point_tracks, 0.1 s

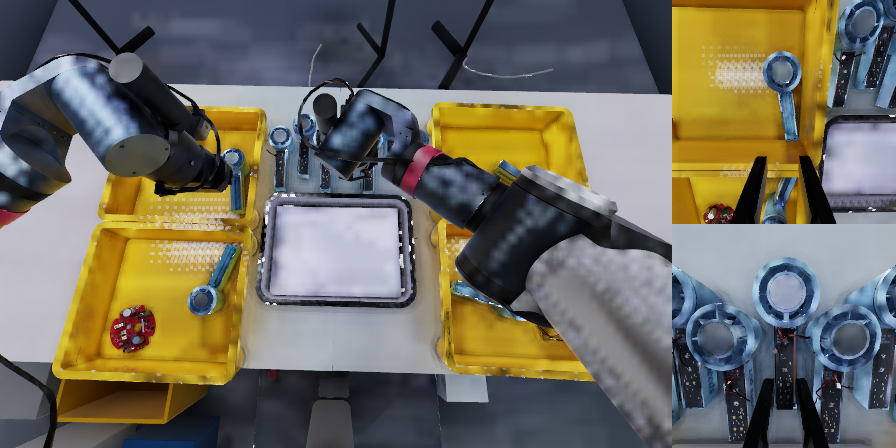R 29 -153 649, 1 -7 100, 100 2 -1, 19. L -248 -80 535, 0 15 99, 100 2 -1, 29. Camera 622, 0 -28 -96
0: (350.3, 151.0, 0.529)
1: (340.1, 160.9, 0.649)
2: (356.1, 161.2, 0.649)
10: (176.7, 161.1, 0.417)
11: (224.4, 184.4, 0.535)
12: (200.1, 184.0, 0.535)

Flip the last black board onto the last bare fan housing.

0: (350.4, 151.0, 0.529)
1: (337.6, 160.9, 0.649)
2: (358.6, 161.2, 0.649)
10: (176.8, 161.1, 0.417)
11: (224.5, 184.4, 0.535)
12: (200.1, 184.0, 0.535)
